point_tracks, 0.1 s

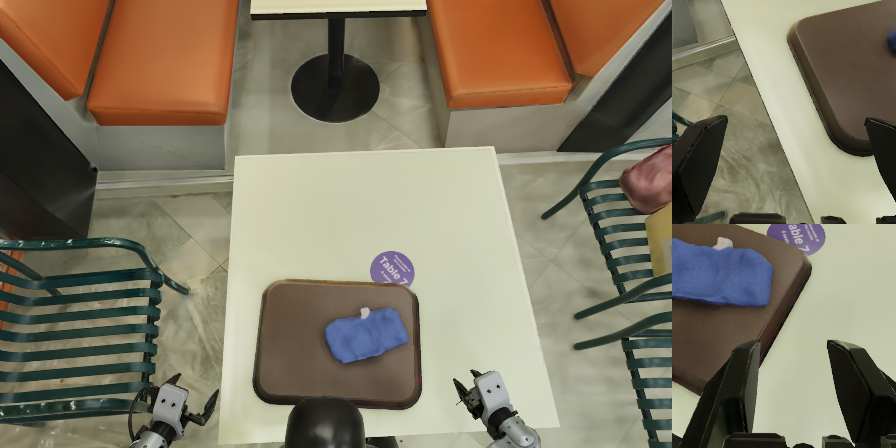R 271 323 937, -34 -39 85, 92 -34 21, 36. L -285 332 919, 29 -45 84, 93 34 -14, 82. Camera 1173, 1 -42 -91
0: (504.0, 423.1, 0.835)
1: (454.3, 384.4, 0.931)
2: (477.5, 373.2, 0.943)
10: (160.2, 436.3, 0.818)
11: (219.0, 396.0, 0.911)
12: (174.8, 376.7, 0.926)

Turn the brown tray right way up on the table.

0: (500.2, 417.3, 0.851)
1: (458.5, 378.1, 0.953)
2: (466.5, 373.9, 0.957)
